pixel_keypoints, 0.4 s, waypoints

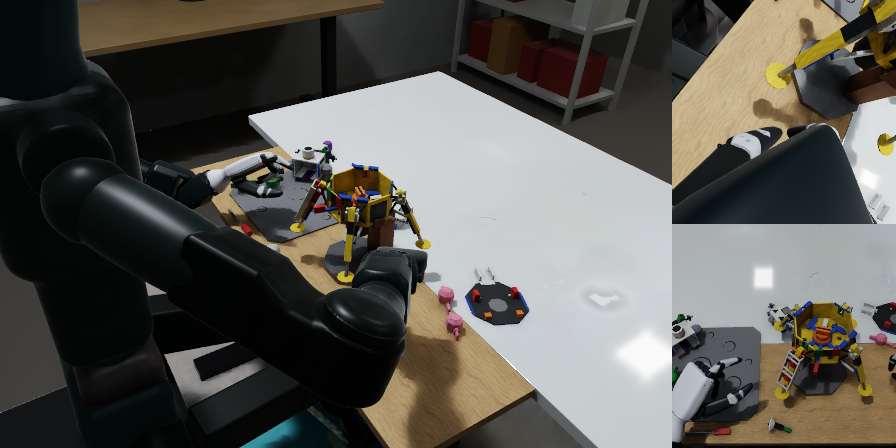R 72 100 975, -27 35 90, 49 -75 44, 4, tips -32 70 211, -23 93 205, -28 67 143, -46 80 131, -69 90 130. L -103 -92 1159, 82 28 -49, 37 -93 9, 48, tips 4 58 219, 0 125 214, 16 74 153, 34 84 140, 58 94 142. Camera 747, -1 -81 -58

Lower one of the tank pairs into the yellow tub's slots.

R564572500536606501541593499t500499500i500500500m500500500 L409387510454397503441445523t500500500i500499500
